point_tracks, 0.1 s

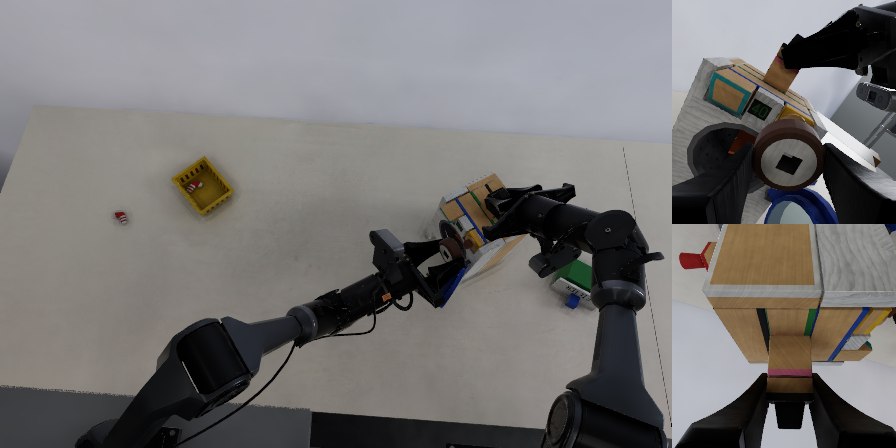R 281 -39 812, -33 -29 90, -88 44 -18, 31. L 196 54 843, 89 -42 18, 40 51 -76, 51. Camera 966, 0 -39 -92
0: (553.3, 221.3, 0.704)
1: (513.3, 194.9, 0.817)
2: (488.9, 207.6, 0.807)
10: (388.0, 284.7, 0.821)
11: (458.9, 266.4, 0.816)
12: (435.7, 243.7, 0.870)

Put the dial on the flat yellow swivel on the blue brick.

0: (553.2, 221.3, 0.704)
1: (505.9, 198.7, 0.814)
2: (496.3, 203.7, 0.810)
10: (389.9, 284.4, 0.815)
11: (454.4, 259.1, 0.825)
12: (444.5, 249.4, 0.848)
